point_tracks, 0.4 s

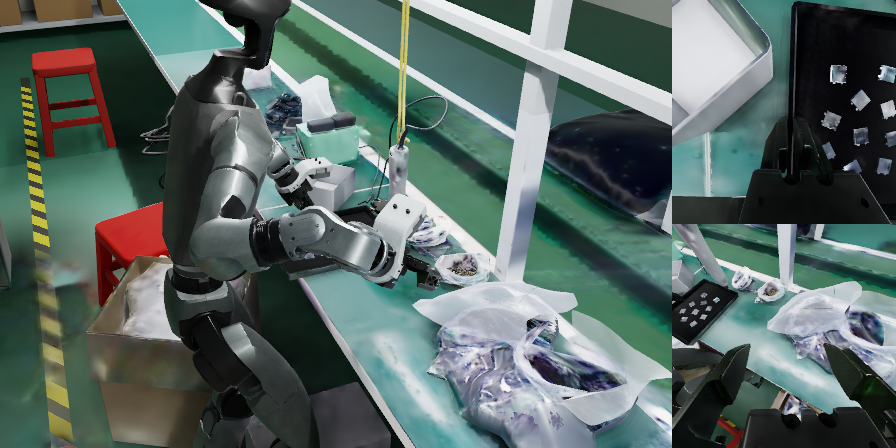R 103 66 976, 48 21 85, 77 36 -52, 82. L -48 -16 1461, 47 70 54, 38 39 -84, 7. Camera 746, 0 -86 -51
0: (372.1, 256.6, 0.874)
1: (380.1, 256.6, 1.003)
2: (439.6, 285.3, 0.950)
10: (284.5, 174.3, 1.397)
11: (315.6, 218.7, 1.450)
12: (311.2, 213.9, 1.473)

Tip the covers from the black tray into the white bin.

10: (281.0, 154.3, 1.406)
11: (313.0, 202.5, 1.437)
12: (311.5, 200.2, 1.455)
